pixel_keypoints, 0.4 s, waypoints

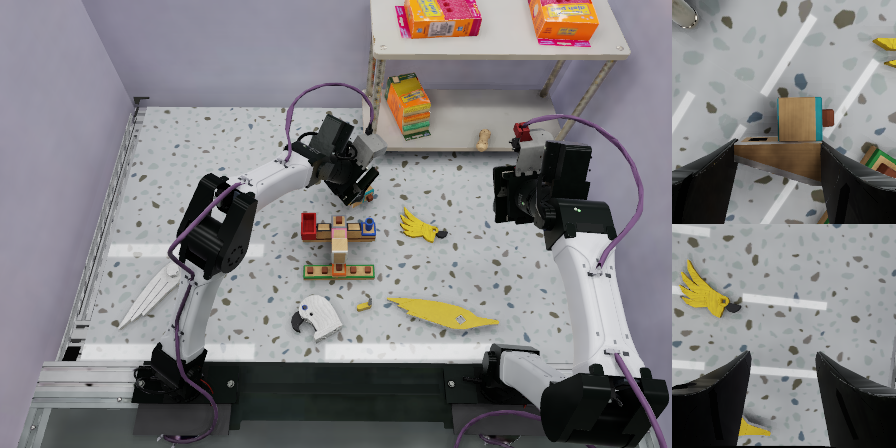R 334 -39 874, -2 -28 96, 99 -12 -1, 52. L 41 -84 1093, 55 7 83, 55 72 -43, 63. Camera 961, 1 -49 -87

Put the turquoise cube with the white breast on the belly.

R695487510641467502679446506 L488410418527431430516410415
